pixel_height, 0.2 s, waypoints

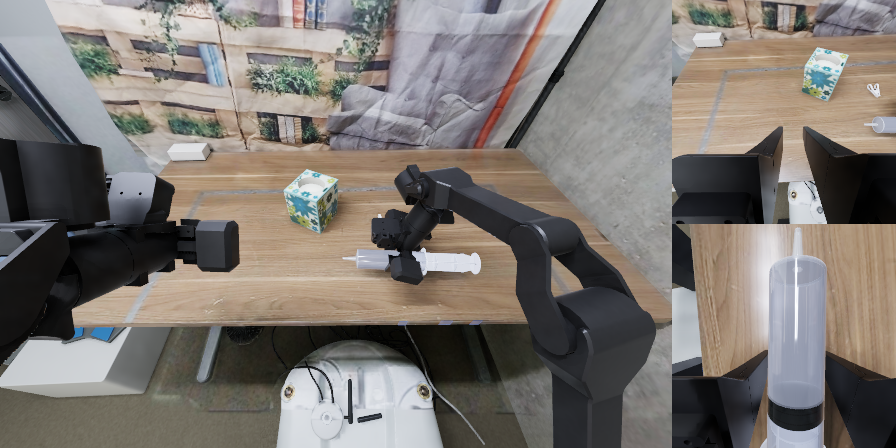R 119 497 336, -31 95 0, 6 2 100, 43. L -219 281 242, 2 63 78, 100 2 -4, 18. Camera 554, -1 73 68, 100 1 0

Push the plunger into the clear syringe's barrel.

R385259067500529501457 L209253253501509500482
